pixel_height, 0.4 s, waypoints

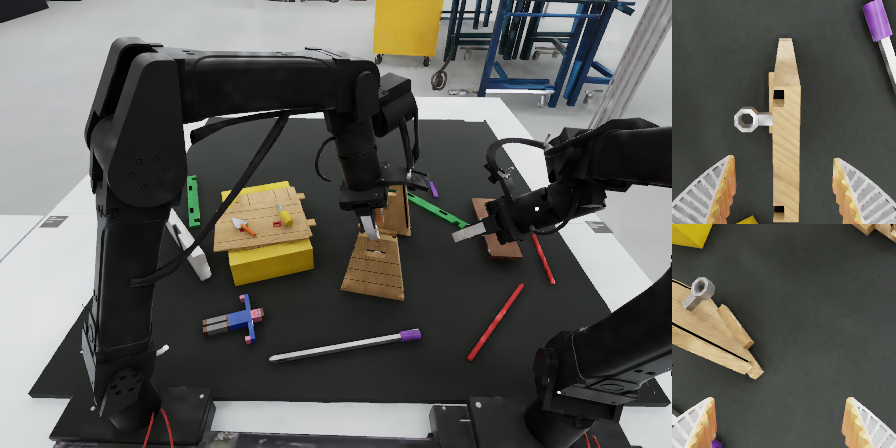R 225 416 461, -63 70 32, 72 38 58, 49. L 65 390 454, 26 97 -5, -21 0 -98, 39. Camera 563, 0 65 76, 100 0 0

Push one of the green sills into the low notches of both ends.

R458214129499494474499 L373219185500502500501
